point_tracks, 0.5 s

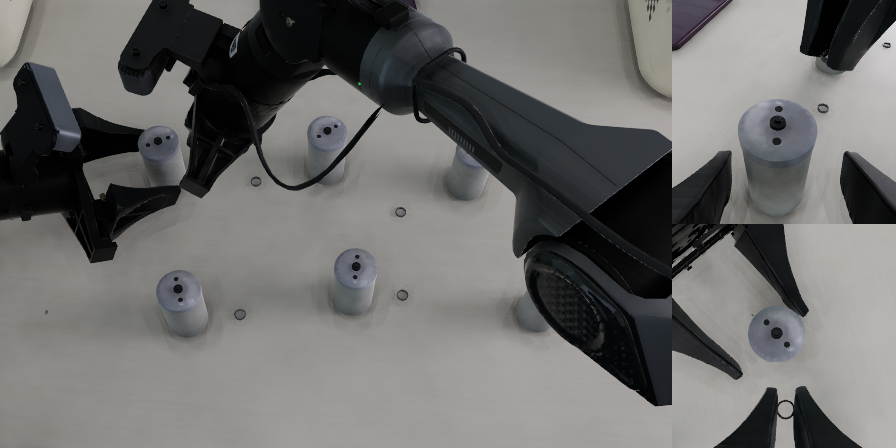R -111 -76 723, -46 27 85, 32 -84 44, 12. L -168 -50 764, 80 -14 58, 44 80 -41, 61. Camera 701, 3 -46 -89
0: (258.6, 74.4, 0.621)
1: (197.5, 148.8, 0.716)
2: (211.9, 119.5, 0.730)
10: (12.1, 183.2, 0.695)
11: (164.8, 203.9, 0.747)
12: (133.6, 134.4, 0.781)

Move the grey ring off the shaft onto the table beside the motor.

0: (264.1, 132.1, 0.689)
1: (211.0, 194.5, 0.784)
2: (223.2, 167.6, 0.798)
10: (-10.6, 238.2, 0.583)
11: (165.6, 259.7, 0.647)
12: (123.0, 178.1, 0.680)
